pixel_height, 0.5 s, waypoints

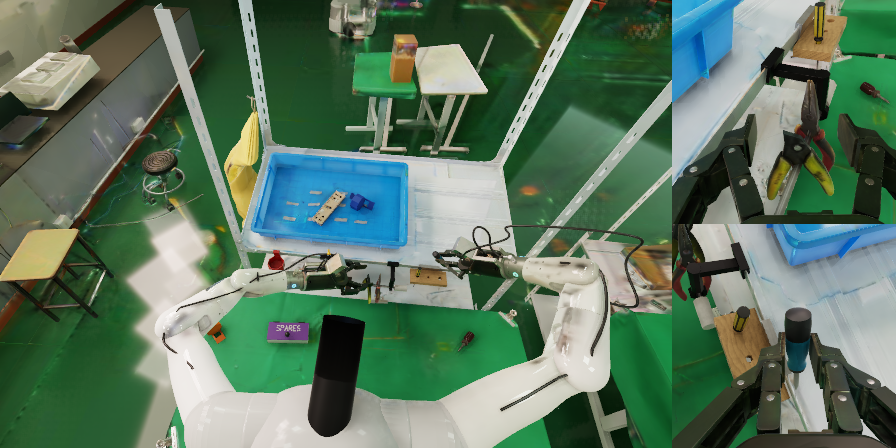R 369 919 641, -48 67 57, 46 -36 81, 20. L 135 1005 623, 91 31 27, 26 5 -96, 65. Camera 1281, 2 76 65, 100 -3 0

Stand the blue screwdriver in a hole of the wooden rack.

R437266348514520561480 L368276276500500500501
